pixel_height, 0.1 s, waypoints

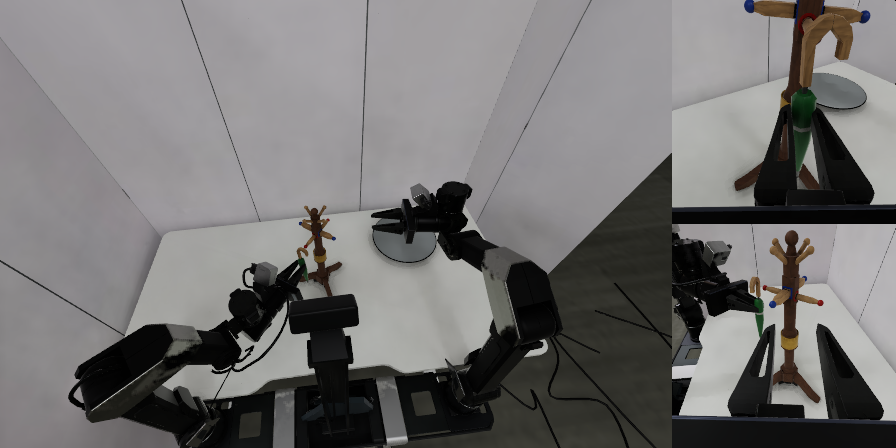R 84 512 458, -100 2 3, 3 1 100, 35. L -112 600 391, 52 0 85, 85 -12 -52, 17. Camera 809, -3 75 66, 100 3 0

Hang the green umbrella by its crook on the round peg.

R377221297499500500501 L300265208500500500483
